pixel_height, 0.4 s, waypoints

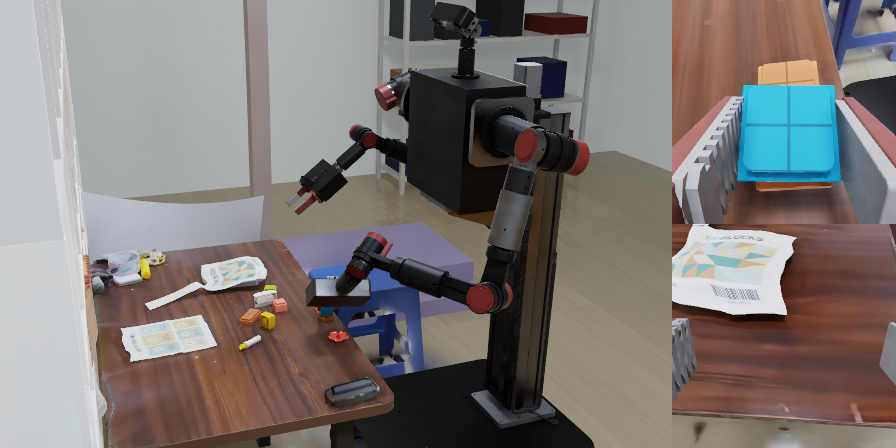R -119 735 2166, -74 61 -28, -37 -2 93, 70. L -23 866 1770, -24 65 72, 97 11 23, 31. Camera 904, 0 34 94, 100 0 0

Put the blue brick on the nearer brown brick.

R295206170500500500500 L327305038497500500490
